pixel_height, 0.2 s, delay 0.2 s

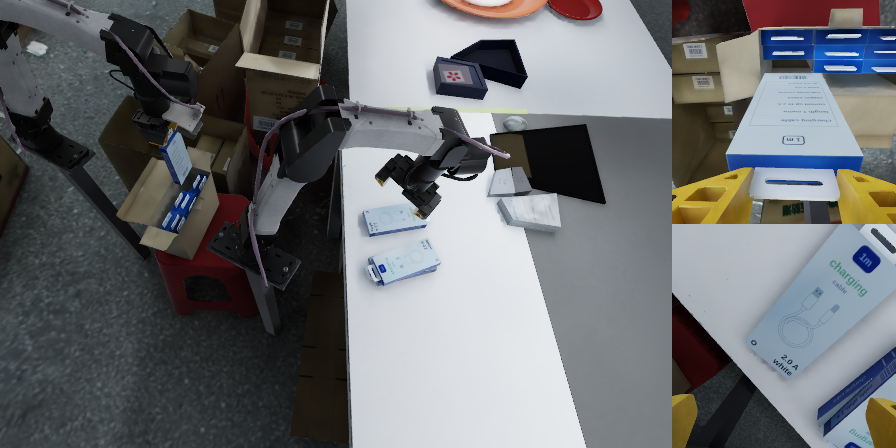R 200 734 482, -13 97 18, 76 22 -61, 86. L -350 749 643, -3 100 0, -25 -1 -97, 40. Camera 865, 6 87 48, 100 -7 0

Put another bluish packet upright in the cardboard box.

R431238129476574493501 L167135112501500502495
